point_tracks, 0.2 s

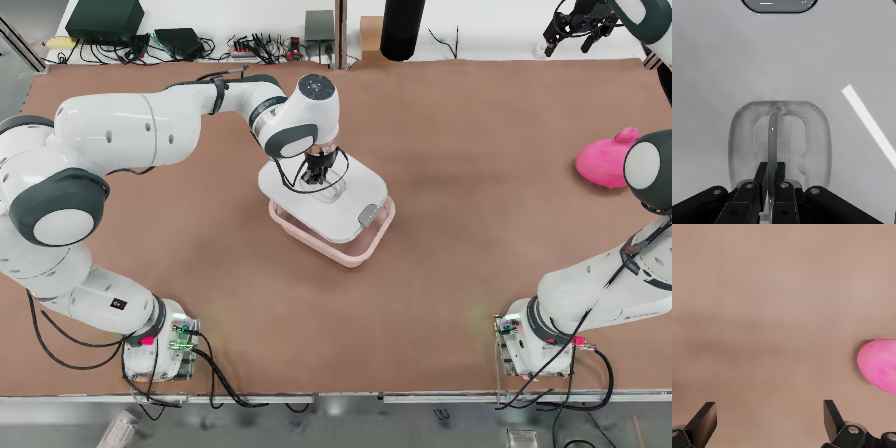R 556 -413 948, 1 47 88, 99 -13 6, 86. L -39 -123 1053, -2 38 92, 60 -74 32, 7. Camera 1144, 0 -41 -91
0: (594.0, 5.6, 0.842)
1: (544.8, 55.7, 0.944)
2: (586.4, 51.1, 0.951)
10: (321.0, 153.9, 0.942)
11: (324.6, 174.7, 1.057)
12: (318.4, 181.8, 1.048)

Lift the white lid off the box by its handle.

10: (308.5, 140.5, 0.952)
11: (314.0, 165.0, 1.064)
12: (308.9, 169.6, 1.058)
